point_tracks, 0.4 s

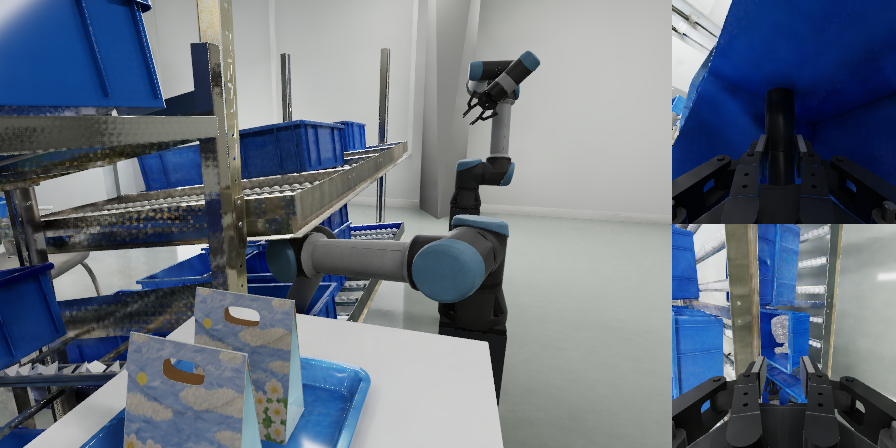R 532 -422 1596, -66 65 38, 69 72 -2, 32. L -386 337 1467, -39 20 90, 68 72 13, 23. Camera 346, 0 -96 -26
0: (494.4, 94.4, 1.550)
1: (465.4, 113.0, 1.596)
2: (474.4, 122.3, 1.595)
10: (235.5, 316.5, 1.358)
11: (234.5, 320.3, 1.470)
12: (226.0, 312.1, 1.464)

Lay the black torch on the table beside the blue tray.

10: (236.4, 310.5, 1.346)
11: (231.4, 305.9, 1.458)
12: (226.8, 303.1, 1.450)
